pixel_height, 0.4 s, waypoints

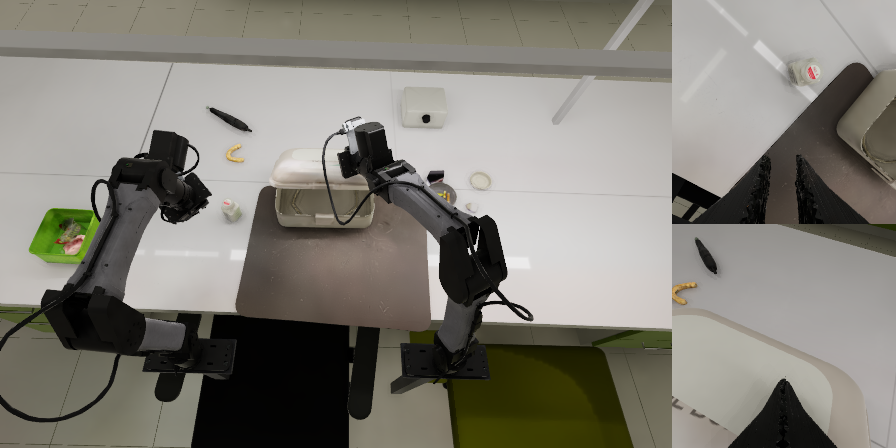R 46 768 628, -33 57 75, 91 -1 41, 0. L -304 756 450, 4 95 32, 75 -24 61, 19. Camera 971, 2 88 47, 100 -2 0

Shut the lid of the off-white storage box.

R349172194493504498500 L198206215500500500499
